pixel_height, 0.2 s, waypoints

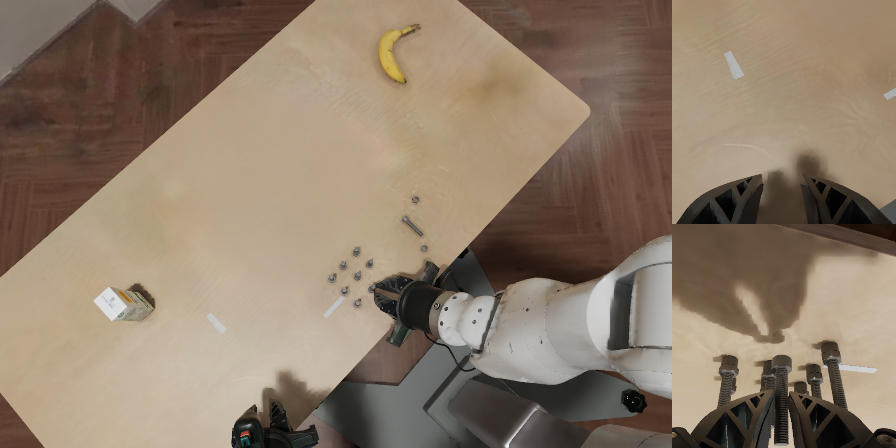R 63 836 77, -57 76 30, -49 -2 -87, 7. L -119 760 -114, -15 86 48, 95 0 30, 21. Camera 892, -1 97 23, 100 1 0

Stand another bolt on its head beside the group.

R378290047499501500494 L264410132500500500500
